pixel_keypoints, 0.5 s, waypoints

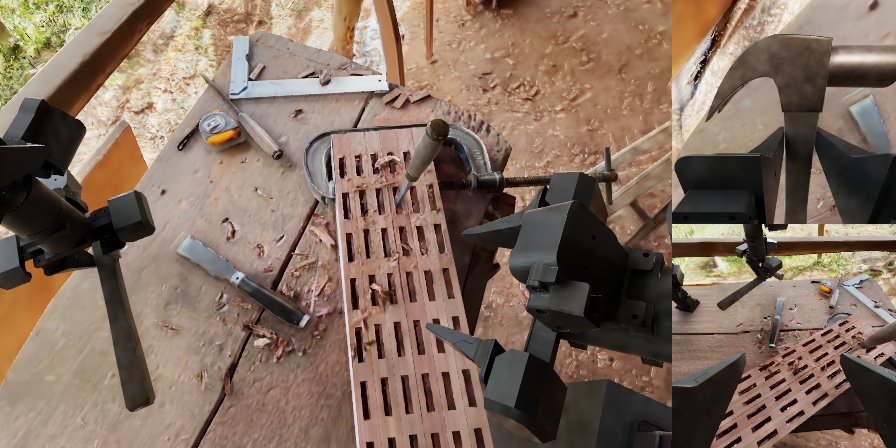R 104 49 339, -68 -4 73, 44 -82 37, 86. L -326 48 565, -1 42 91, 91 -38 18, 22. Camera 610, 0 -41 -91

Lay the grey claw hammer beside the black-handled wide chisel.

R796626500 L233548589287586568274589578
